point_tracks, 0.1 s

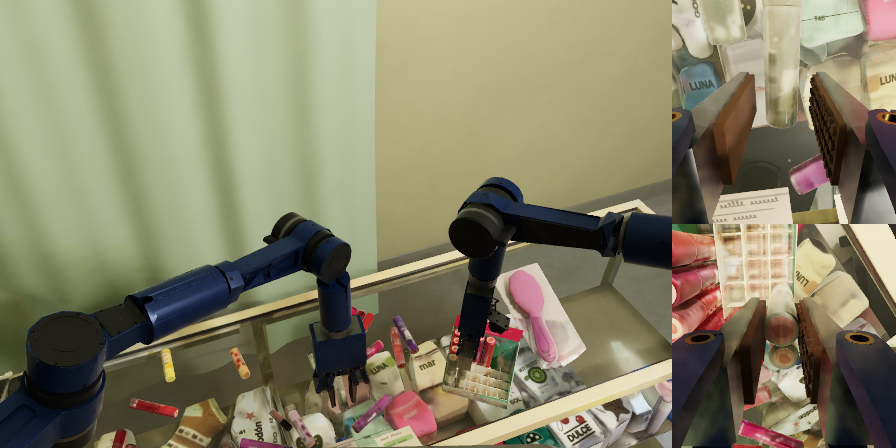R 217 221 1028, 0 77 63, -33 60 -73, 16. L 11 295 1061, 5 75 66, 98 -17 12, 27. Camera 936, -2 -76 -65
0: (476.6, 307.2, 0.952)
1: (468.3, 348.6, 1.041)
2: (464.5, 364.9, 1.015)
10: (338.9, 352.5, 0.983)
11: (355.6, 392.7, 1.064)
12: (328.9, 398.3, 1.058)

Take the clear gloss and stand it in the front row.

0: (476.5, 307.8, 0.952)
1: (467.9, 350.6, 1.039)
2: (464.8, 363.9, 1.018)
10: (338.7, 353.6, 0.983)
11: (355.7, 393.6, 1.065)
12: (328.5, 399.4, 1.059)
